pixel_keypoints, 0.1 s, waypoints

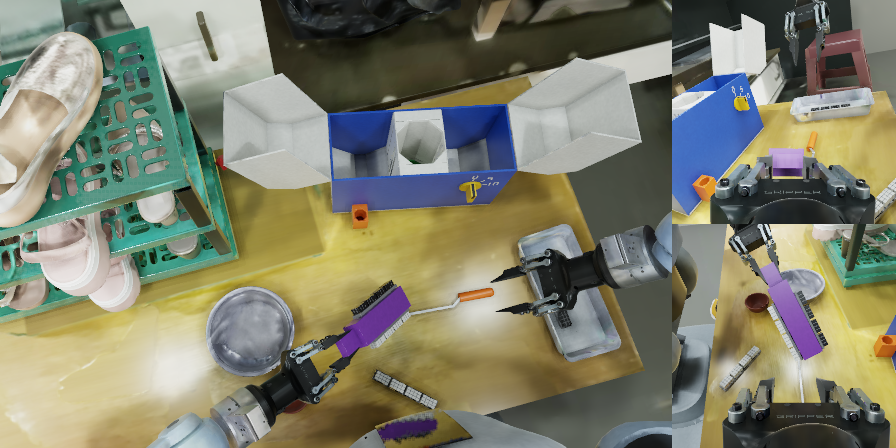R 263 115 945, -68 32 66, -13 -94 32, 46. L 23 194 963, 75 -41 52, 47 88 2, 30. Camera 1178, 0 -27 -96

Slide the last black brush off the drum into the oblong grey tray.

R719562474659634475644569474 L447746502508688500502673496
